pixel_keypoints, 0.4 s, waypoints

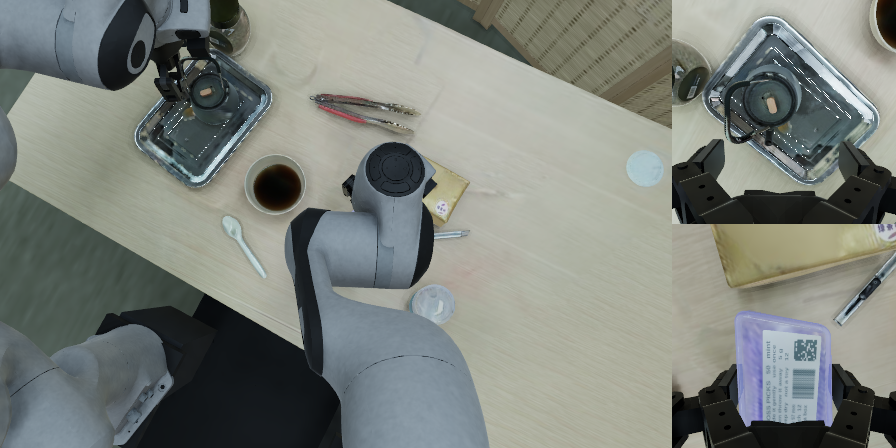R 66 -13 897, -1 15 99, 71 70 -10, 62. L -259 -260 832, -1 12 99, 5 99 -12, 85. Camera 1001, 0 -12 -99

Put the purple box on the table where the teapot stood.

R489580539488566533494598537 L322216499348316498347224499
